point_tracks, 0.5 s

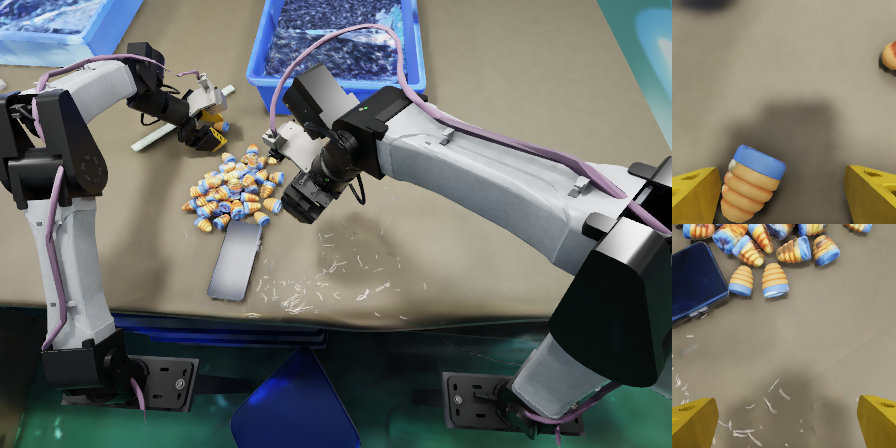R -41 -57 563, -36 19 92, 55 -75 37, 72. L -275 -222 789, 61 15 78, 26 89 -38, 62. Camera 617, -2 -45 -89
0: (337.6, 165.0, 0.453)
1: (295.9, 210.1, 0.546)
2: (327.1, 171.1, 0.580)
10: (168.8, 108.6, 0.696)
11: (221.7, 143.9, 0.774)
12: (217.3, 116.7, 0.805)

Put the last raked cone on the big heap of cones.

0: (337.6, 165.0, 0.453)
1: (295.8, 210.2, 0.546)
2: (327.1, 171.0, 0.580)
10: (166.7, 104.0, 0.690)
11: (217.7, 128.2, 0.783)
12: (216.4, 120.6, 0.790)
